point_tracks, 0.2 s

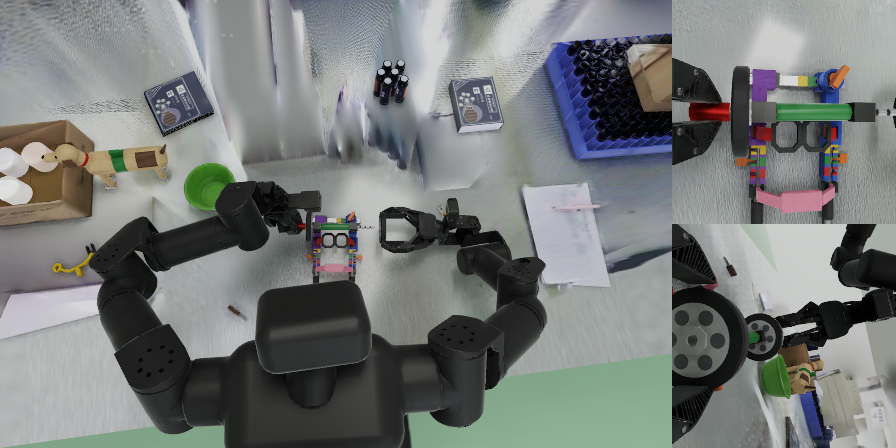R 119 10 1177, -100 0 1, 0 -85 53, 88. L -108 4 1167, 27 29 92, -1 96 -29, 18. Camera 1224, -1 -30 -96
0: (422.0, 227.6, 1.176)
1: (379.8, 244.4, 1.148)
2: (377.9, 211.5, 1.206)
10: (279.8, 211.8, 1.057)
11: (296.7, 232.0, 1.161)
12: (297.2, 218.8, 1.172)

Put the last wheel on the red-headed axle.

0: (419.7, 227.4, 1.175)
1: (377.0, 237.3, 1.158)
2: (376.0, 217.1, 1.193)
10: (279.8, 211.8, 1.057)
11: (296.8, 228.8, 1.164)
12: (297.1, 221.9, 1.170)
